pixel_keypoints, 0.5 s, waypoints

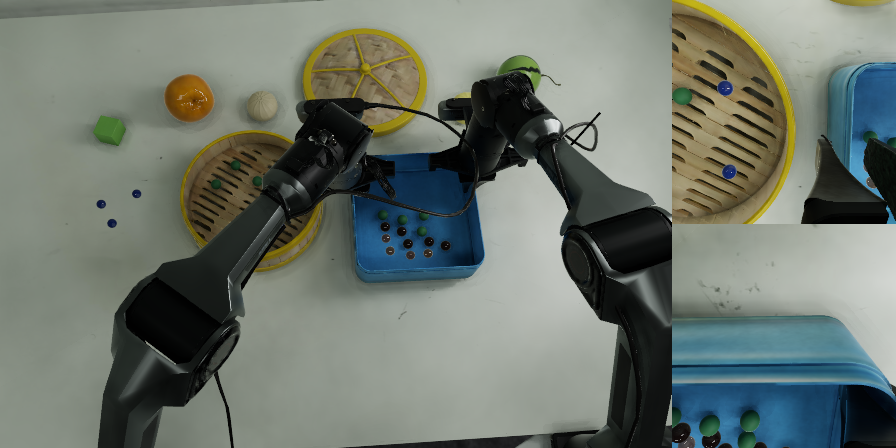R 213 -66 909, 2 43 90, 100 -5 0, 3. L 9 -61 828, 4 16 99, 100 -1 -4, 27. Camera 855, -1 -35 -94

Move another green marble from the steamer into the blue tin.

R647377500625439500637438500 L364378538396431531362424528
